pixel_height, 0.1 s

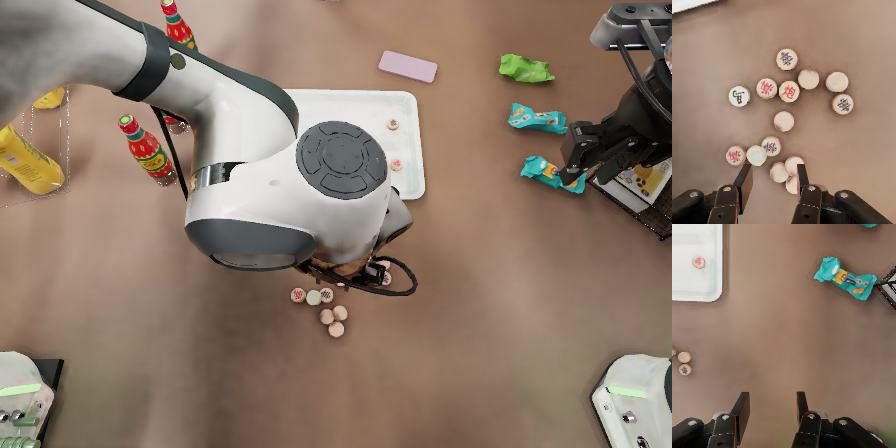R 328 418 260, 0 100 0, 100 0 3, 42. L 10 594 171, 0 100 1, 97 0 -25, 41. Camera 700, 2 91 41, 100 -2 0

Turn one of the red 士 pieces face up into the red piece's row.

R588174282500500500499 L340275075499493500501
